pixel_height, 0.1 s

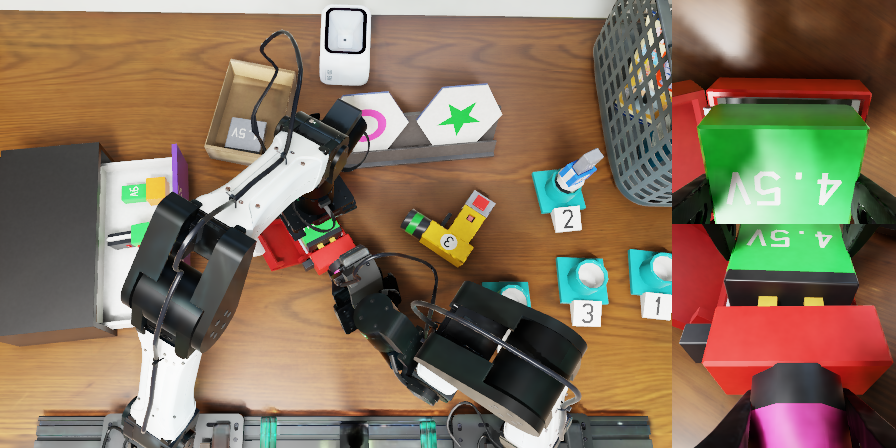R 27 886 228, -45 49 75, 86 -1 52, 37. L -17 853 301, 1 100 -6, 87 3 49, 62. Camera 900, 2 94 33, 100 -2 0

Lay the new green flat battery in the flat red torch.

R343271014500500500463 L316222040503500498459
